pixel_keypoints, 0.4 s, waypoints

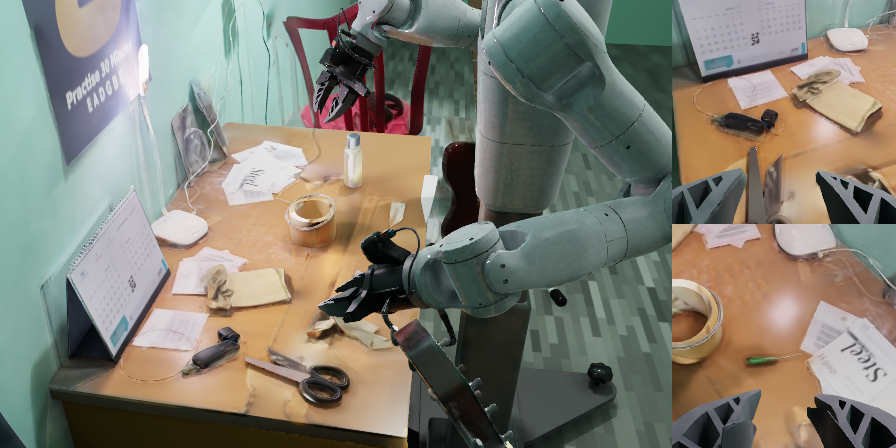R -23 -233 1505, -51 81 28, -60 -57 56, 32. L -3 110 1048, -71 20 68, 56 -43 71, 39. Camera 831, 0 -84 -55

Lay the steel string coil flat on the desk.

R492277480494366491474359478 L596594602548590595528617601
